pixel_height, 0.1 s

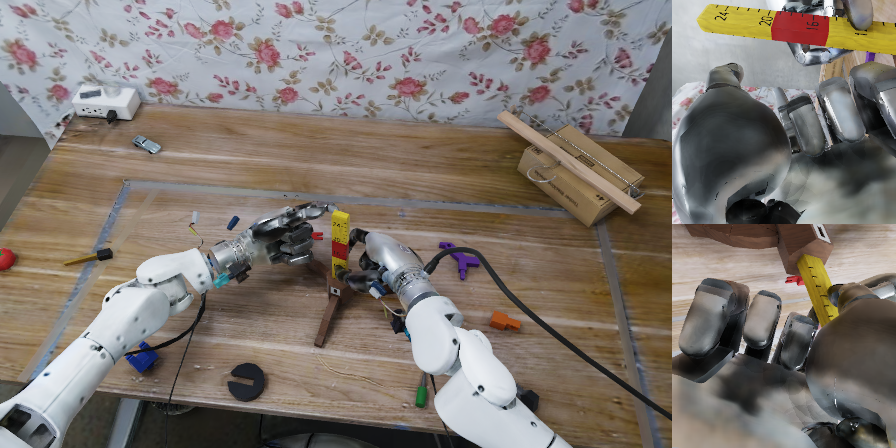R 4 766 490, -80 50 32, -37 0 -93, 10, tips 34 -149 240, 32 -167 240, 29 -143 144, 51 -138 138, 63 -148 117. L -16 689 536, 87 -46 -20, 47 63 61, 41, tips -46 144 231, -44 195 230, -14 157 133, 6 159 130, 23 168 117. Camera 891, 0 80 60, 100 0 0

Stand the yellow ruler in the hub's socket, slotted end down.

R338264121500500500490t500500500i500500500 L327214202500500500502t500500500i500500500m500500500r500500500
